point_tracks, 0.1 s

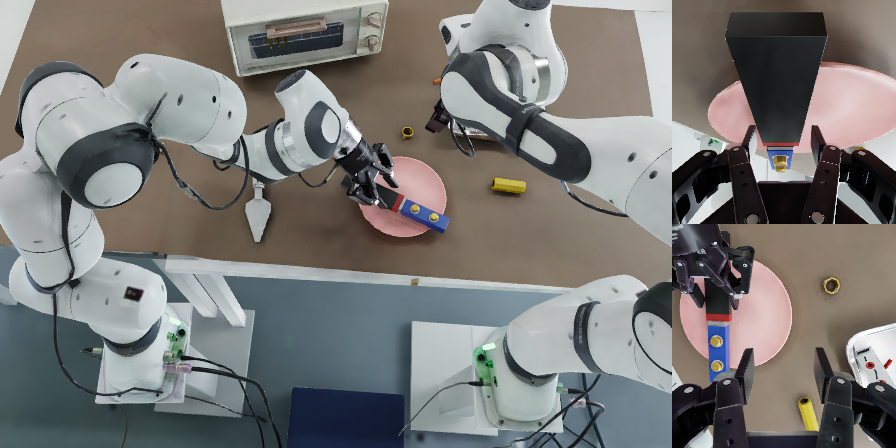R 196 -208 1063, -19 32 93, 42 -83 38, 49. L 113 -64 1189, 58 57 59, 46 -82 34, 53. Camera 1111, 2 -38 -92
0: (461.2, 82.7, 0.952)
1: (430.0, 130.7, 1.050)
2: (442.4, 104.2, 1.076)
10: (357.5, 159.5, 1.118)
11: (395.0, 181.4, 1.201)
12: (380.6, 208.2, 1.176)

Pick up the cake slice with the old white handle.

10: (356.8, 159.3, 1.117)
11: (394.1, 181.2, 1.200)
12: (379.7, 208.1, 1.175)
